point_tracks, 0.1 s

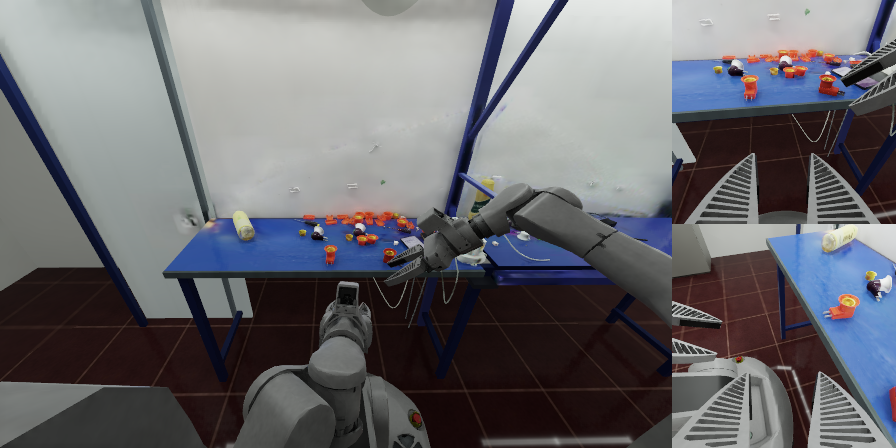R 156 135 689, -68 51 52, 28 -47 84, 70. L 35 209 626, 10 4 99, 99 7 -11, 56. Base. Camera 569, 1 -87 -50
0: (429.5, 252.6, 0.627)
1: (390.2, 282.9, 0.652)
2: (393.1, 262.4, 0.727)
10: (346.8, 323.7, 0.506)
11: (364.7, 308.0, 0.622)
12: (334.7, 304.9, 0.630)
base: (0.000, 0.000, 0.000)

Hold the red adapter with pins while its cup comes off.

10: (346.7, 323.7, 0.506)
11: (364.6, 308.0, 0.622)
12: (334.9, 304.9, 0.630)
base: (0.010, 0.002, 0.001)
